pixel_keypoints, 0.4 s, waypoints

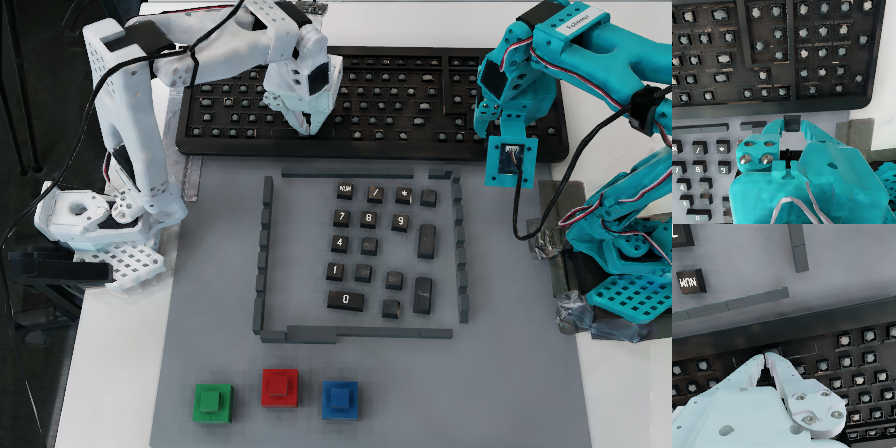R -44 -111 667, 2 42 91, -97 -20 11, 0. L 154 -95 617, 2 40 92, 100 7 -6, 15. Camera 582, -1 -42 -91

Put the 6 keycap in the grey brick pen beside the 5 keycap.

L602375442595474453574471452
